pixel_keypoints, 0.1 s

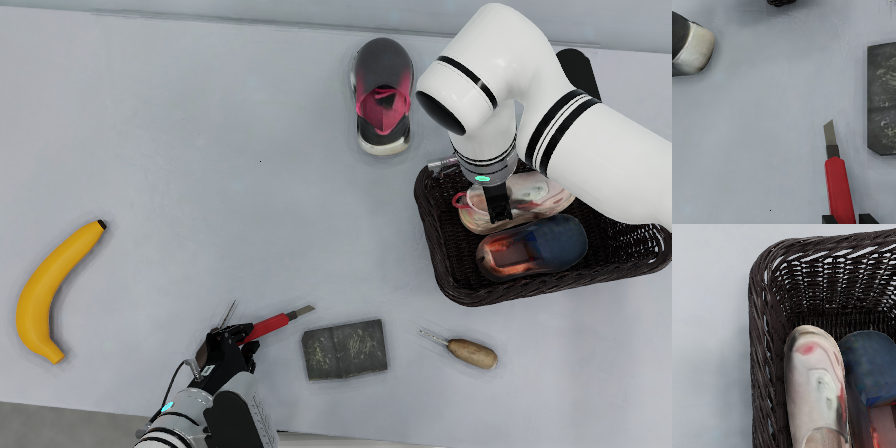R 191 -31 772, 29 23 93, 15 95 -28, 26. L -112 145 806, 25 -37 89, 28 91 31, 19. Camera 879, -3 -26 -97

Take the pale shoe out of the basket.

R651417509655440507662488509 L370760500414682497408662504
